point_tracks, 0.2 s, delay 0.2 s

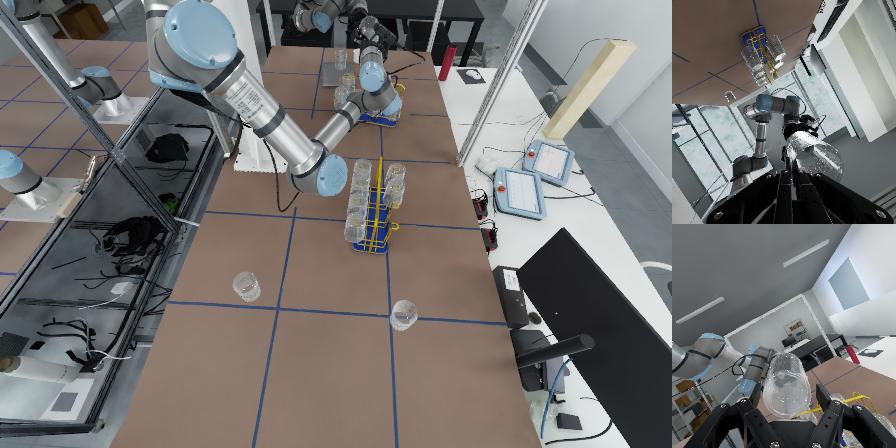R 128 -707 1075, 6 -82 57, 86 34 38, 88. L 99 -759 1131, -2 80 -60, 87 -28 -40, 6. Camera 1004, 1 -57 -82
0: (370.0, 52.4, 1.006)
1: (358.0, 29.0, 1.054)
2: (381.1, 45.7, 1.095)
10: (359.9, 22.5, 1.203)
11: (363.8, 32.1, 1.126)
12: (358.0, 35.6, 1.137)

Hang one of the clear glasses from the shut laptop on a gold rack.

0: (369.8, 51.7, 1.009)
1: (359.0, 29.2, 1.059)
2: (379.8, 44.3, 1.097)
10: (360.0, 23.1, 1.201)
11: (363.4, 33.1, 1.125)
12: (358.8, 35.9, 1.133)
